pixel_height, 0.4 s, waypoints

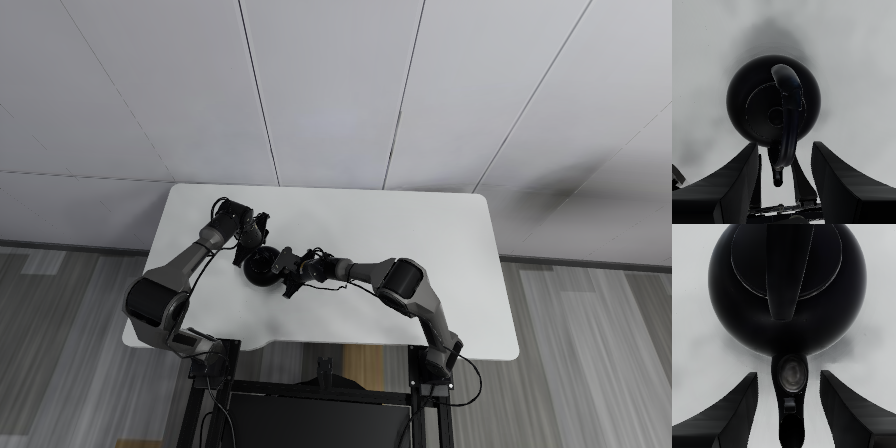R -131 1032 406, -50 84 22, 42 1 91, 46. L -213 911 441, 4 99 10, 42 -11 90, 41. Camera 1092, 1 87 50, 100 -2 0

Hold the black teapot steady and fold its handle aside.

R288276052500500500464 L260251154500500500493
